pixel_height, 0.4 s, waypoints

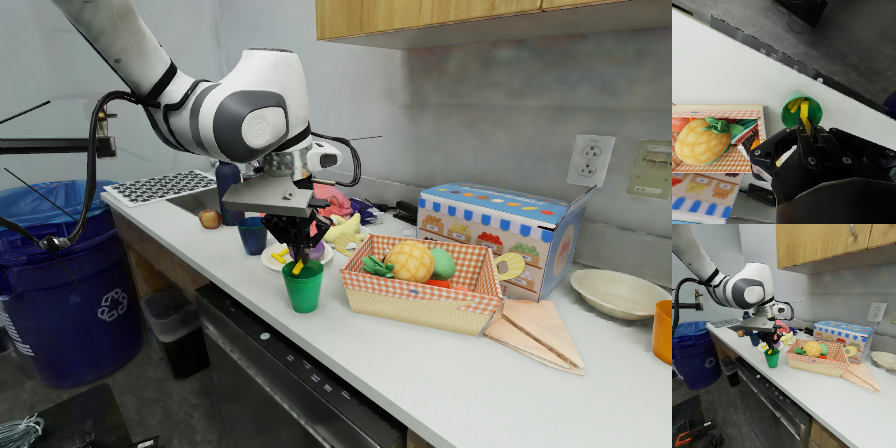R -69 296 575, 5 99 16, -94 -1 34, 11. Camera 403, -1 38 93, 100 2 0

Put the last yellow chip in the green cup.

R304274068500500500489
